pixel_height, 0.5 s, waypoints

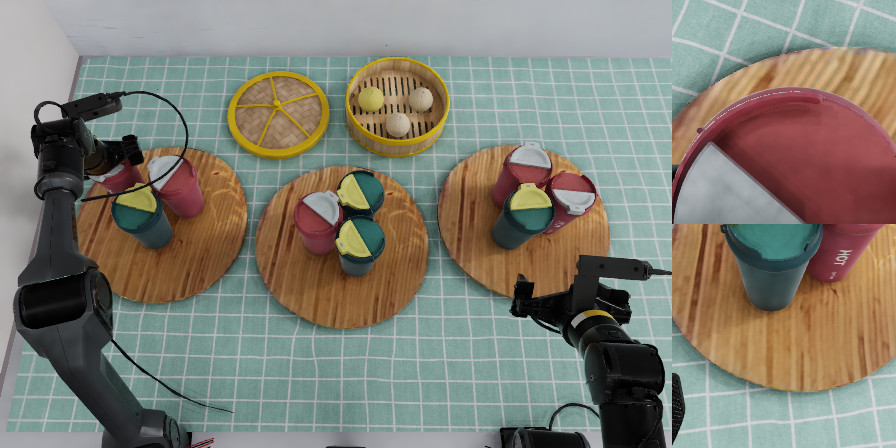R 322 746 217, 11 74 66, 99 -5 -11, 99. L -431 838 481, -13 93 35, 93 -1 35, 87. Camera 969, -1 92 39, 100 1 0

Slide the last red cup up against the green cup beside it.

R558286223500500500501 L123170129500458500487
